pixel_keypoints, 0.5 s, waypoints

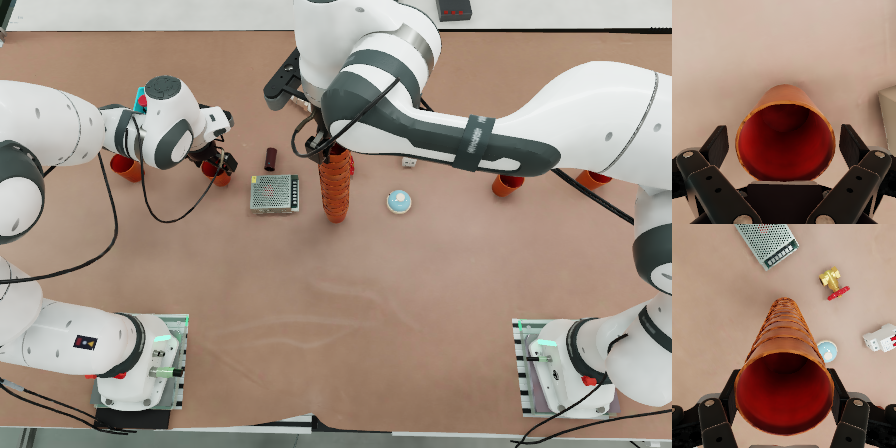R -4 -150 766, 0 32 95, 53 -80 27, 69. L -335 -152 1115, 1 32 95, 95 28 -11, 88. Camera 1061, -1 -32 -95

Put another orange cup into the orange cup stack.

R498328500492398507505369493 L366386500399426499361410500
